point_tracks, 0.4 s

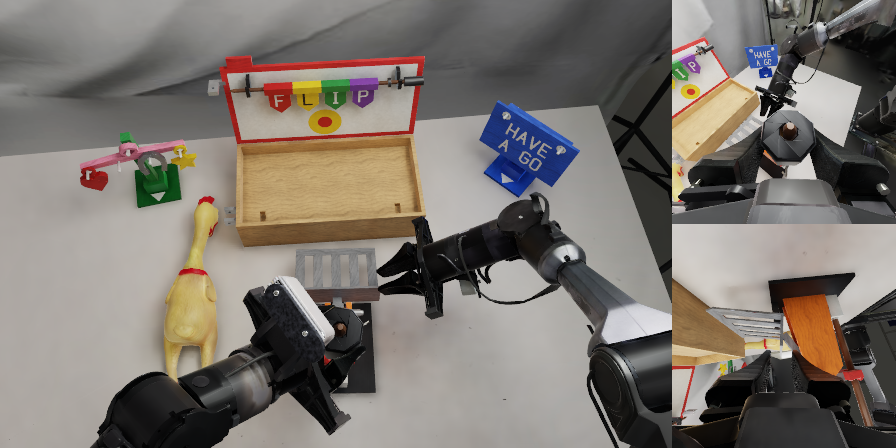R 80 88 807, -80 37 48, 3 82 -58, 24. L 3 123 580, 65 -15 74, 58 73 -36, 50. Camera 899, 0 -43 -90
0: (458.1, 254.3, 0.750)
1: (386.6, 268.2, 0.820)
2: (389.0, 293.1, 0.794)
10: (256.3, 373.4, 0.491)
11: (357.5, 360.6, 0.567)
12: (321.1, 309.7, 0.592)

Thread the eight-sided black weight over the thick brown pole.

0: (458.0, 254.3, 0.750)
1: (386.5, 268.0, 0.820)
2: (389.0, 293.3, 0.794)
10: (258.4, 374.3, 0.499)
11: (347.2, 346.9, 0.582)
12: (333.1, 326.7, 0.593)
